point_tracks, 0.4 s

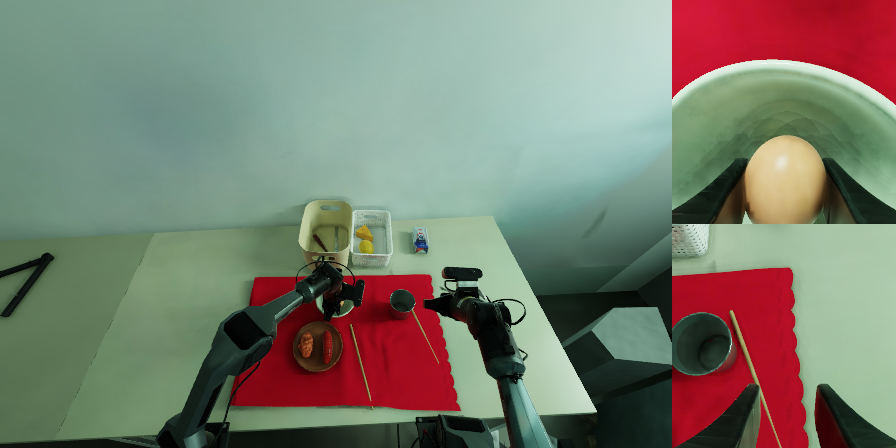R 294 199 751, 8 13 99, 99 5 -9, 31. L -1 248 959, 8 50 86, -22 85 -47, 41. Camera 920, -3 -66 -75
0: (468.4, 309.3, 0.633)
1: (441.1, 301.3, 0.754)
2: (461.8, 302.8, 0.749)
10: (332.2, 289.1, 0.855)
11: (333.5, 309.6, 0.944)
12: (337.7, 291.4, 0.973)

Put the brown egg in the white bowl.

0: (468.4, 309.2, 0.633)
1: (440.9, 301.2, 0.754)
2: (462.0, 302.8, 0.749)
10: (332.2, 289.1, 0.855)
11: (332.9, 312.1, 0.941)
12: (338.2, 288.9, 0.977)
